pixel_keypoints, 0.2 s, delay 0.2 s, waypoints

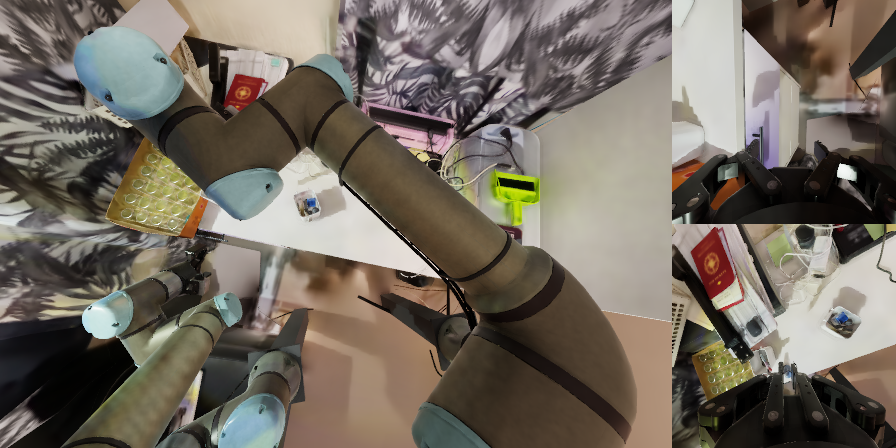R -253 -118 483, -21 6 98, 78 62 13, 14. L -434 126 683, 1 -17 98, -22 96 17, 87. Camera 720, 7 -20 -98

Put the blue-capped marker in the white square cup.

R360414446377431457386438458 L349577500374574499377535501
